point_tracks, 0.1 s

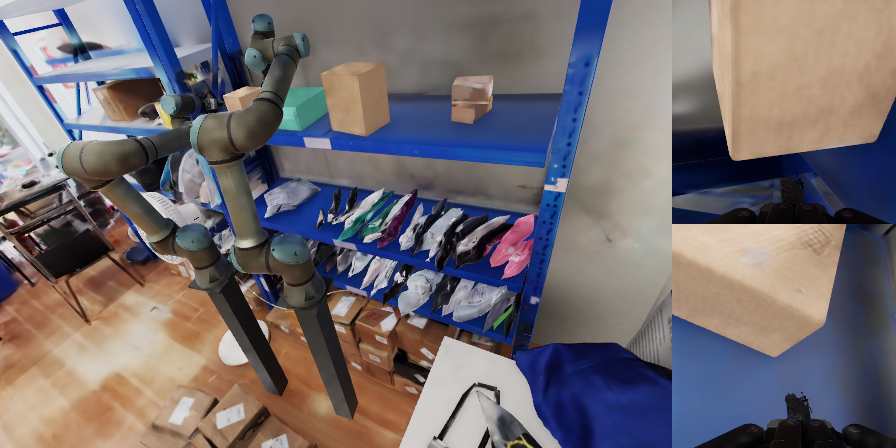R -271 -569 1478, -5 41 91, 38 -84 40, 0. L -535 -549 1582, 30 -31 90, 4 95 31, 0. Camera 470, -19 -79 -59
0: (269.4, 68.4, 1.369)
1: (271.8, 93.0, 1.474)
2: (273.9, 89.8, 1.482)
10: (202.4, 104.5, 1.474)
11: (219.8, 106.8, 1.585)
12: (219.1, 102.2, 1.579)

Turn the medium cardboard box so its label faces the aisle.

0: (271.2, 70.5, 1.375)
1: (272.9, 94.9, 1.480)
2: (275.0, 91.8, 1.488)
10: (203.3, 103.4, 1.484)
11: (222.4, 105.7, 1.591)
12: (221.8, 101.1, 1.585)
